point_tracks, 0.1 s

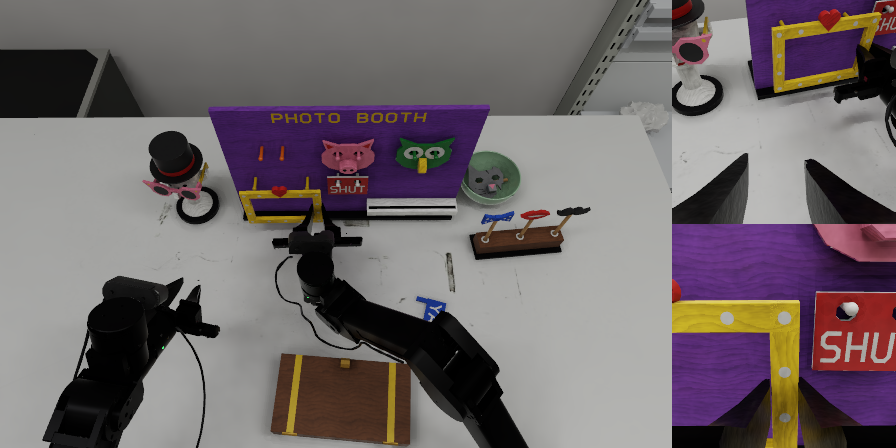R -37 -30 938, -1 -87 50, 100 -2 -1, 16. L -238 104 748, 22 -49 85, 97 19 -14, 31. Camera 908, -1 -49 -87
0: (317.2, 263.5, 0.879)
1: (308.9, 209.4, 0.939)
2: (326.7, 209.0, 0.938)
10: (145.4, 341.2, 0.646)
11: (202.3, 292.2, 0.744)
12: (172.7, 285.4, 0.751)

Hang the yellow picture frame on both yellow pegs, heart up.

0: (316.3, 256.7, 0.882)
1: (312.3, 203.0, 0.942)
2: (322.2, 202.9, 0.942)
10: (145.4, 341.4, 0.646)
11: (202.4, 292.3, 0.744)
12: (172.7, 285.5, 0.751)
